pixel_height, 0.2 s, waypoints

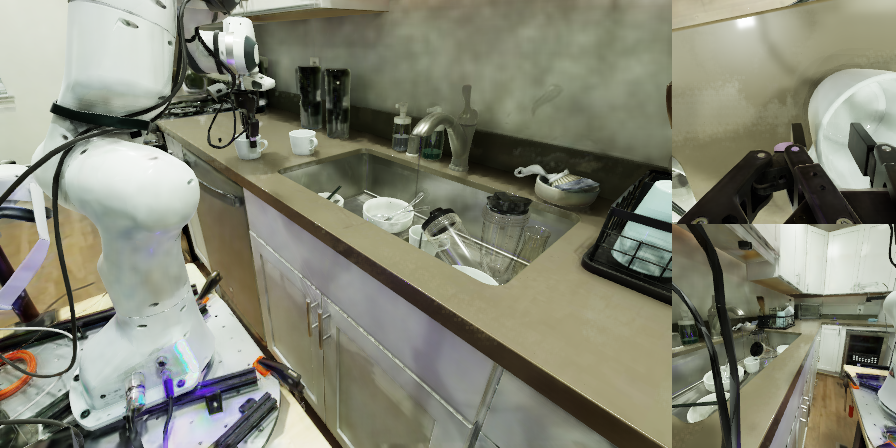R -280 292 1061, -4 100 7, -48 -8 88, 38. Camera 352, 0 49 87, 100 1 0

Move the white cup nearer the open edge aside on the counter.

R252143060503499501499
